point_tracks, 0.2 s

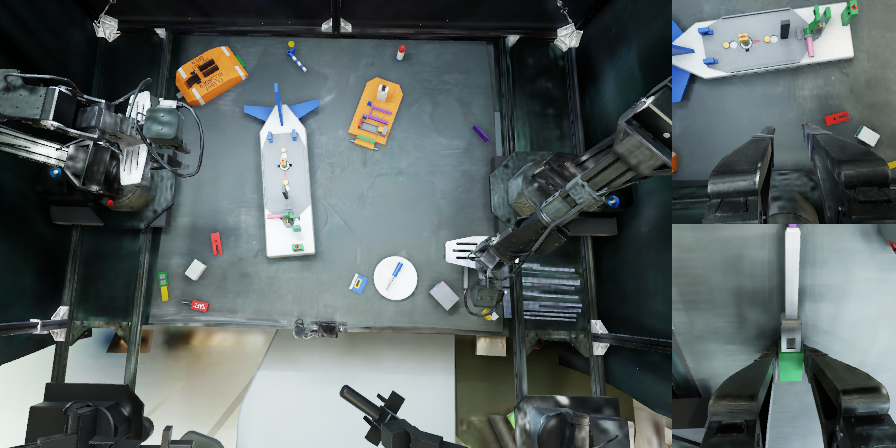R 304 64 953, 1 11 99, -100 -4 1, 18. L -275 -119 738, 48 17 86, -2 98 -18, 21. Camera 963, 0 -18 -98
0: (484.8, 248.9, 0.833)
1: (474.6, 251.8, 0.952)
2: (458.4, 251.1, 0.953)
10: (121.8, 134.4, 0.635)
11: (182.6, 169.2, 0.735)
12: (184.6, 147.5, 0.742)

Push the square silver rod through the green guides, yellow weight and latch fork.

0: (488.1, 247.0, 0.817)
1: (473.2, 250.5, 0.937)
2: (464.4, 249.9, 0.937)
10: (121.8, 134.6, 0.635)
11: (182.5, 169.5, 0.735)
12: (184.6, 147.5, 0.742)
